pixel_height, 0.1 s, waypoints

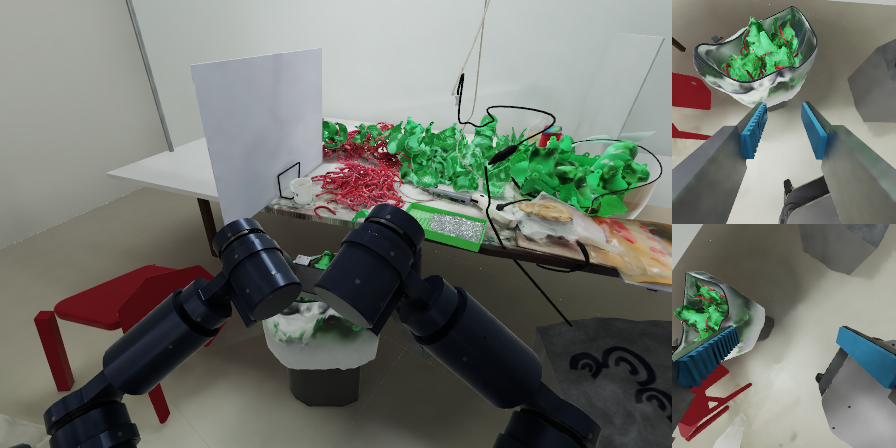R 120 460 389, 20 91 36, 44 24 -86, 91. L -60 477 493, 20 82 54, 94 -1 -34, 33. Base. Camera 557, 0 53 85, 100 1 0

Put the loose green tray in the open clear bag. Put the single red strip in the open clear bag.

R405327097500498499501 L309293080500500500499 B520500501
